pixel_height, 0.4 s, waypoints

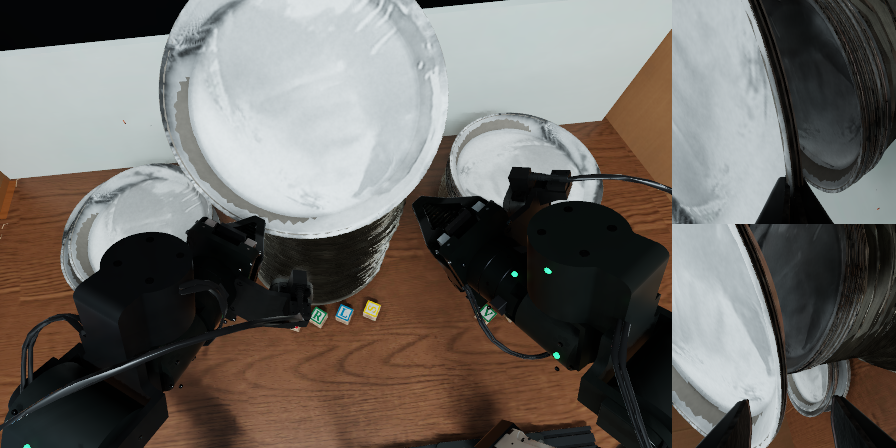R 91 394 214, -47 42 78, 48 86 -18, 38. L -101 414 215, 30 42 86, -34 88 -32, 4. Camera 912, -2 89 46, 100 2 0

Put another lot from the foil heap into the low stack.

R427219514499499499501 L259226490498500500496
